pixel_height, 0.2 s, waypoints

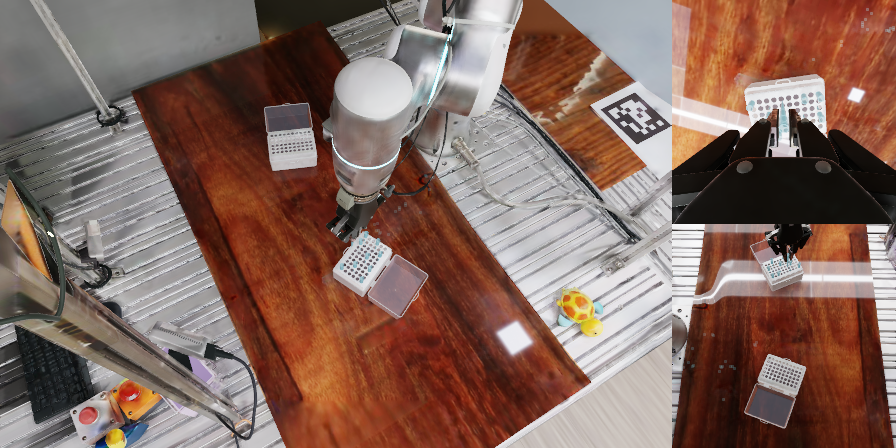R 56 854 410, 0 100 0, 69 0 73, 9. Camera 1001, 2 89 45, 100 -2 0

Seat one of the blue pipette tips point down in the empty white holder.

R324193165500520500491
